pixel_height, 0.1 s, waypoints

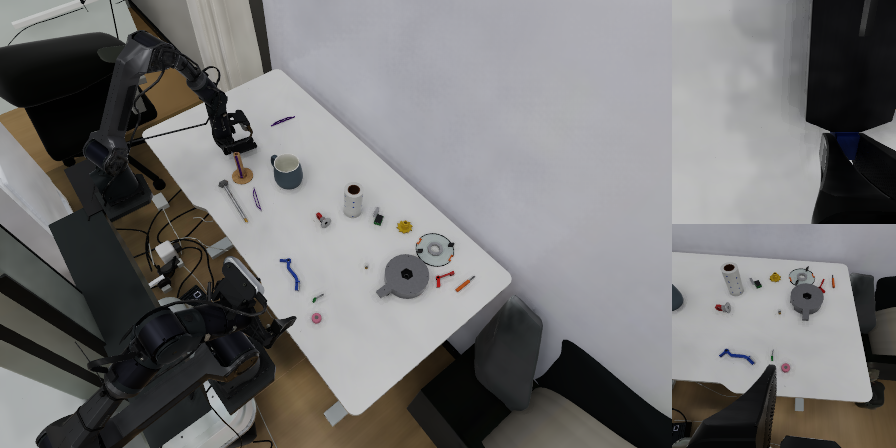R -117 739 310, 58 64 50, 68 -4 -73, 100. L -364 1058 990, -3 100 -2, 49 0 -87, 16. Camera 1095, 0 84 55, 100 0 0

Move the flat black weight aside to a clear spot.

L227151029499500499484
